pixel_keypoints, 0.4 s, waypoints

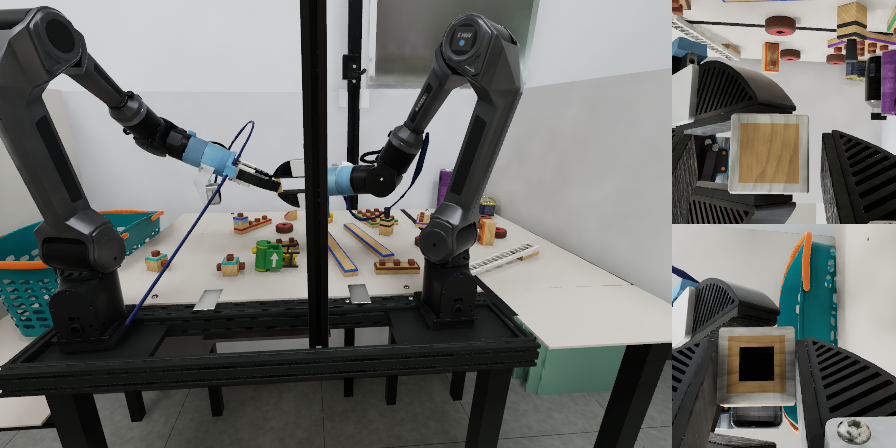R -121 -89 732, -87 -2 49, 17 93 33, 31. L -138 -91 728, 88 35 32, -23 -28 93, 50. Camera 318, 0 -95 -31

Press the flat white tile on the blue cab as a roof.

R492437500445435507447448493 L385407504437437501439444511
